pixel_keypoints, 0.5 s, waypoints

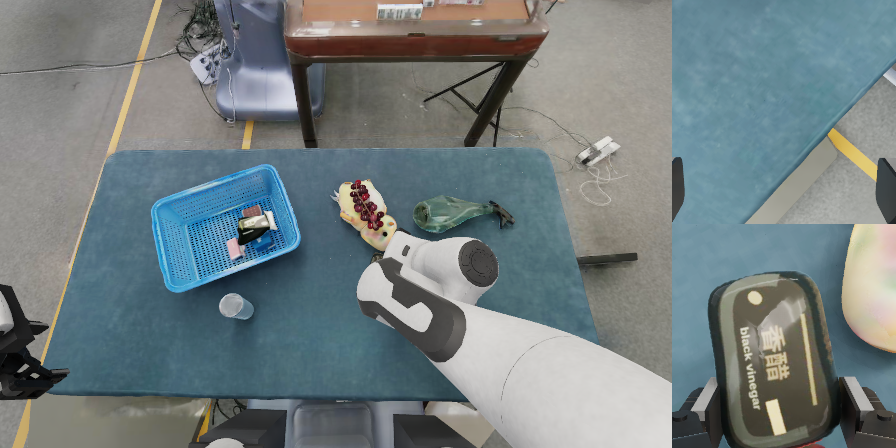R 144 107 789, -20 15 97, 46 -86 23, 49. L -475 212 538, 3 36 93, 64 71 -30, 85. Camera 872, -3 -36 -93

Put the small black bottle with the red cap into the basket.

R502545426485569436494533435 L144690500
